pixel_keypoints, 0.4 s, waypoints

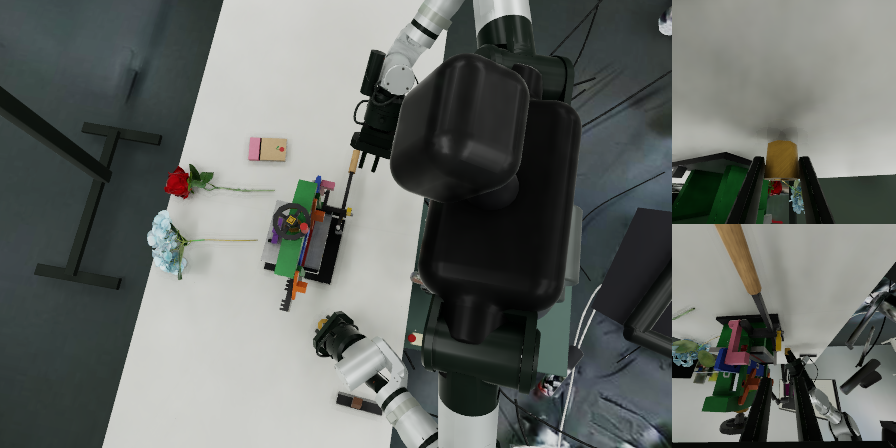R 81 -149 1123, -23 80 56, 95 30 -4, 21. L -30 272 1178, -39 -11 92, -63 76 -17, 34. Camera 1250, 0 -22 -97

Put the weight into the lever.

R545348500523408500540417500 L509680461488659467492650462
